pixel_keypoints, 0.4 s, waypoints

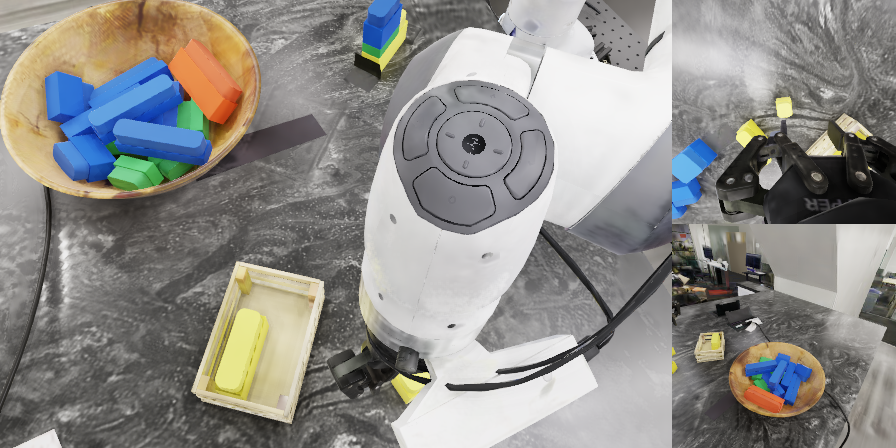R 62 140 536, 2 51 86, -90 38 -20, 57. Camera 685, 0 -45 -89

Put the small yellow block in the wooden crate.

R605665566618681562553745557
